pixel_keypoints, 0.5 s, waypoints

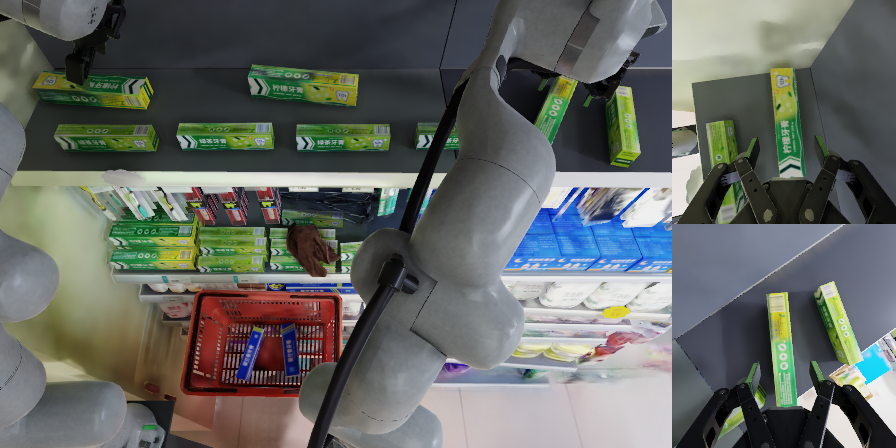R 440 -253 837, 23 23 95, 83 45 -31, 79. L -497 -315 887, -42 31 85, 15 -90 40, 87. Camera 1175, 0 -51 -86

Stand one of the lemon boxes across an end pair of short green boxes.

R753241496702282497758310501 L252199505263228502241290500
